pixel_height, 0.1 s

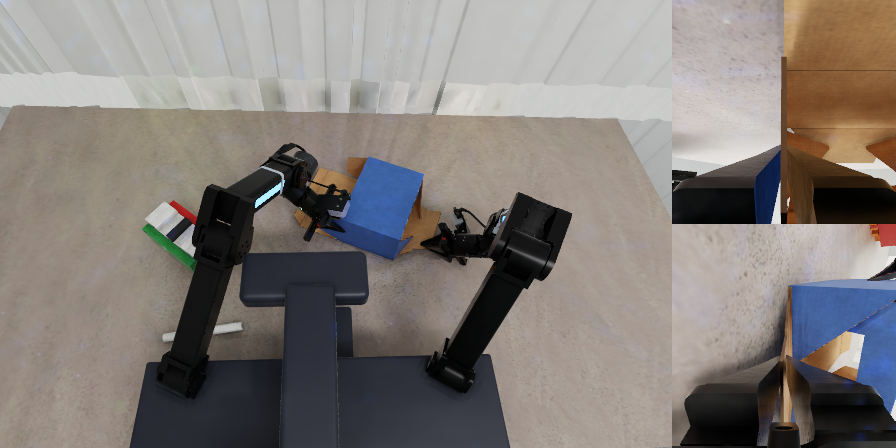R 240 907 449, -77 56 30, -52 -83 22, 4. L 22 876 478, 70 65 -29, 38 0 93, 2. Camera 945, 1 87 49, 100 -1 0

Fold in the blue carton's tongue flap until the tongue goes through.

R425244042500500502496 L343231066499501499498
